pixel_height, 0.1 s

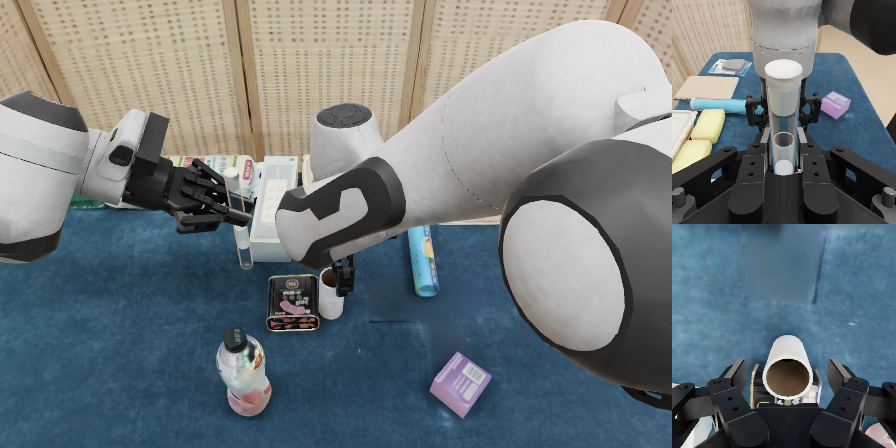R 17 688 513, 0 100 1, 14 1 -99, 72. L -134 524 501, 87 49 6, 7 0 -100, 20. Camera 799, 1 74 67, 100 -2 0

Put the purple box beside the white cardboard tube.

R358261159499486501513 L239210275500500500480
